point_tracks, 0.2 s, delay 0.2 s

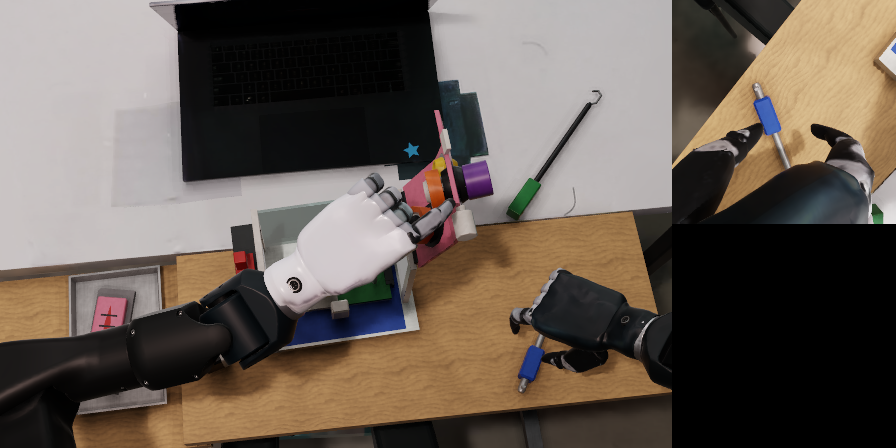R 240 146 1066, -24 46 85, -71 -68 17, 40, tips 10 89 163, 11 149 178, -5 100 117, -19 108 113, -38 117 111. L 91 -9 862, 69 -31 65, 57 -31 -76, 41, tips 10 97 159, 11 161 162, 26 112 111, 34 109 111, 57 108 108. Camera 1117, 0 -37 -93
0: (581.1, 306.7, 0.964)
1: (552.2, 361.8, 1.061)
2: (515.4, 327.4, 1.071)
3: (0.010, 0.089, 0.163)
4: (0.011, 0.149, 0.178)
5: (-0.005, 0.100, 0.117)
6: (-0.019, 0.108, 0.113)
7: (-0.038, 0.117, 0.111)
10: (345.0, 256.3, 0.784)
11: (449.8, 204.7, 0.838)
12: (409.4, 224.7, 0.885)
13: (0.010, 0.097, 0.159)
14: (0.011, 0.161, 0.162)
15: (0.026, 0.112, 0.111)
16: (0.034, 0.109, 0.111)
17: (0.057, 0.108, 0.108)

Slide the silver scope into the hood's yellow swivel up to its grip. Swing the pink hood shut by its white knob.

0: (557.6, 327.3, 0.989)
1: (553.5, 372.1, 1.090)
2: (513.9, 346.4, 1.104)
4: (0.011, 0.150, 0.179)
10: (371.6, 281.2, 0.767)
11: (460.2, 210.6, 0.829)
12: (413.4, 223.2, 0.870)
